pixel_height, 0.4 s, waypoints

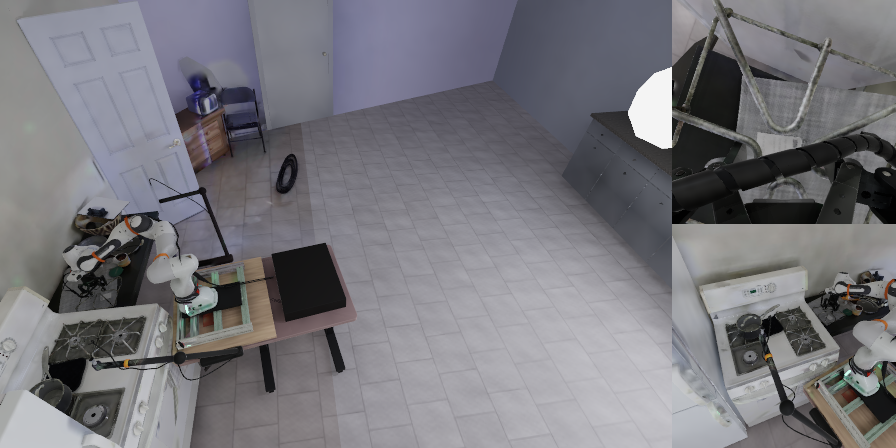R -1477 1844 1266, 13 97 -19, -86 1 -51, 71. Camera 1767, 0 70 71, 100 0 0

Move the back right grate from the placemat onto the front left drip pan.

R090281074497502500484
